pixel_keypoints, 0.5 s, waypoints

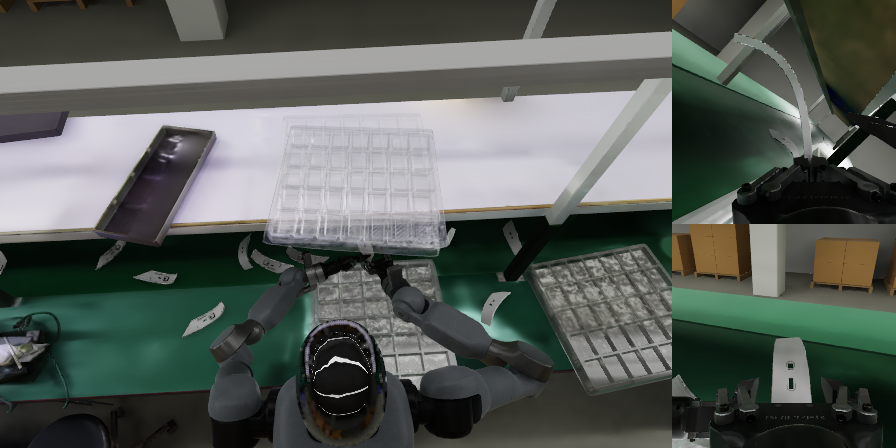R 119 92 1402, -32 -51 80, 93 -31 18, 65. L 121 118 1463, 94 -31 18, 23 14 -96, 4. Camera 1429, -2 -56 -83

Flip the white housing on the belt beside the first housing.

R544564510519541509543528510 L502563501532548505531547497
